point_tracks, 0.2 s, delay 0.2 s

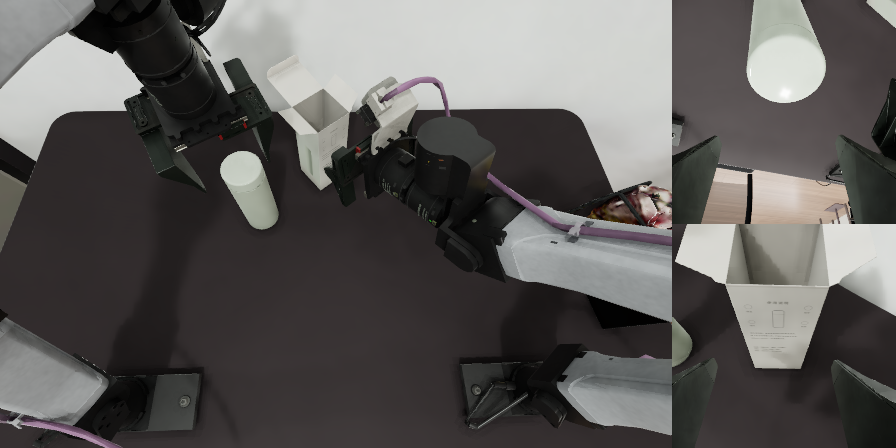R 23 -110 499, -62 -58 52, 77 -58 26, 86. L -135 -76 399, 1 31 95, 88 -46 14, 87. Camera 557, 2 -39 -92
0: (405.1, 195.5, 0.436)
1: (324.4, 173.3, 0.486)
2: (374.5, 138.7, 0.513)
10: (187.4, 101.8, 0.285)
11: (268.7, 147.5, 0.407)
12: (192.1, 183.7, 0.392)

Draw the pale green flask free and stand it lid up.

done
